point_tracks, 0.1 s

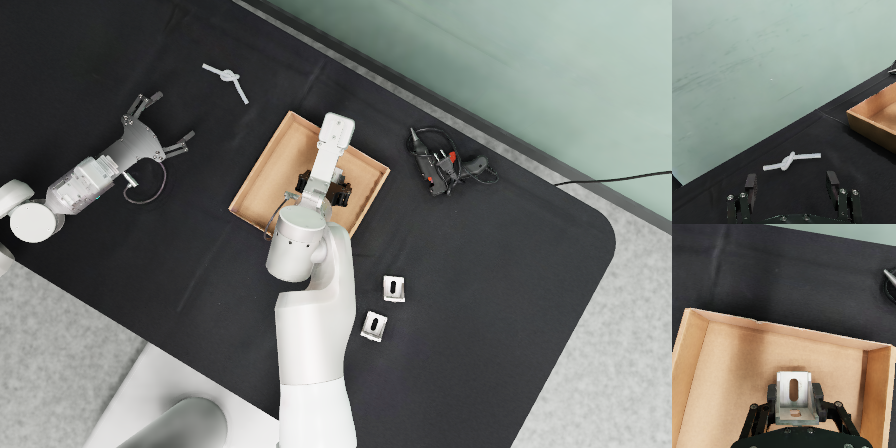R -12 -77 864, 16 -41 90, 95 32 -2, 35. L -268 -172 822, 74 -65 18, 59 75 30, 70. Camera 889, 0 -7 -100
0: (315.2, 205.7, 0.756)
1: (313.6, 174.1, 0.865)
2: (344.1, 184.3, 0.864)
10: (110.6, 164.5, 0.801)
11: (189.7, 140.4, 0.836)
12: (151.9, 95.4, 0.809)

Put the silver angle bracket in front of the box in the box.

0: (315.1, 206.8, 0.765)
1: (323.0, 178.7, 0.873)
2: (334.0, 182.4, 0.873)
